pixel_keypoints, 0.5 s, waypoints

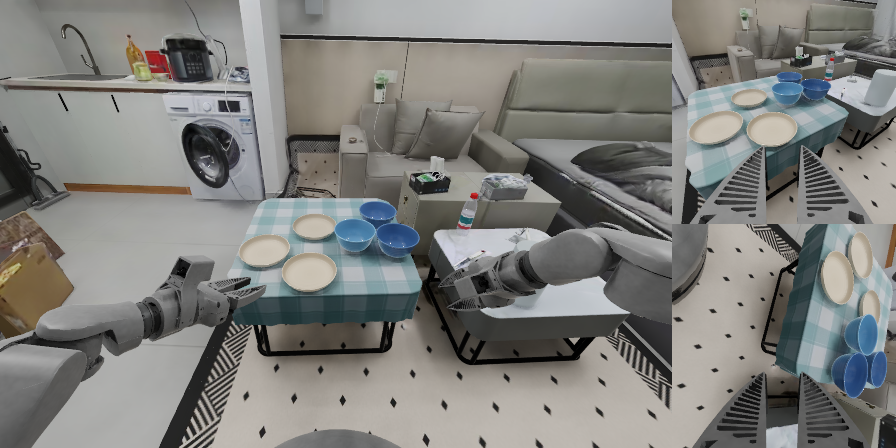R 284 178 679, -23 42 88, -26 -90 36, 42. L -200 150 656, 43 -1 90, 87 27 -41, 42. Base. Camera 713, 2 -84 -55

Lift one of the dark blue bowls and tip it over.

R649580492619614495609583490 L375601493427589493410576490 B500500500
